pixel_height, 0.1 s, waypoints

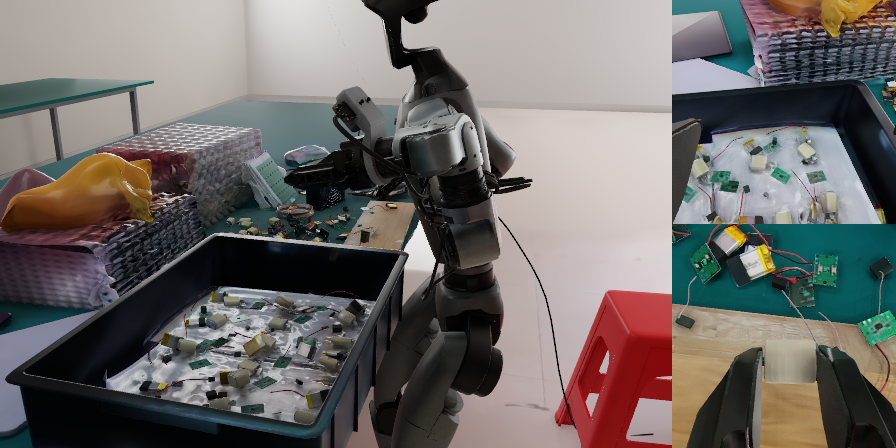R 100 388 1382, -71 70 7, 11 1 99, 21. L -34 189 781, -85 25 46, 47 -2 88, 82. Camera 457, 0 32 95, 100 0 0

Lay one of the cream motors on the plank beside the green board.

R380211028501499500479
